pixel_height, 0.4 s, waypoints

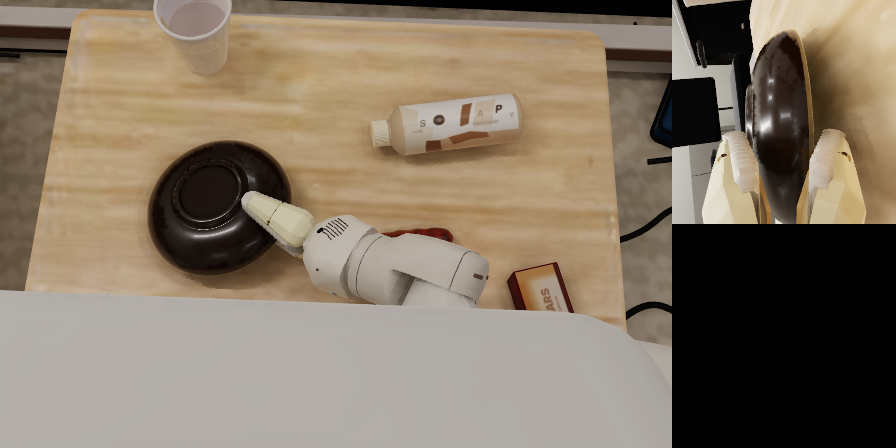R -97 1018 374, -80 33 50, 28 94 -17, 59. Camera 1074, 0 94 34, 100 0 0

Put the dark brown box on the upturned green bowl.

R297238058498500496513
